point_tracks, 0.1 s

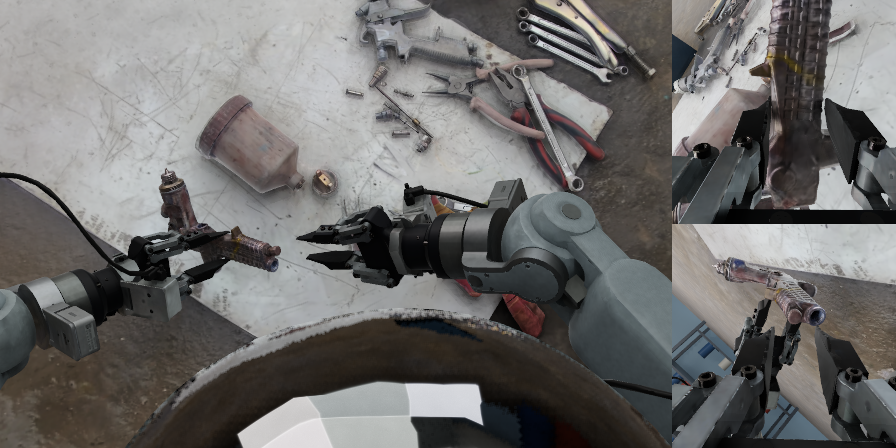R -30 27 1076, -81 3 58, 36 80 47, 25. L -139 29 1144, 77 -30 57, 6 92 40, 33. Camera 1249, 0 -21 -98
0: (398.6, 245.8, 1.006)
1: (302.6, 231.6, 1.065)
2: (317.3, 262.5, 1.087)
10: (135.9, 279.8, 1.075)
11: (224.9, 266.6, 1.154)
12: (220.2, 227.7, 1.133)

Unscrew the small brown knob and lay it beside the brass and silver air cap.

0: (391.7, 246.3, 1.009)
1: (297.1, 231.8, 1.069)
2: (311.8, 262.6, 1.090)
10: (135.8, 279.6, 1.075)
11: (223.4, 254.3, 1.148)
12: (221.6, 239.6, 1.140)
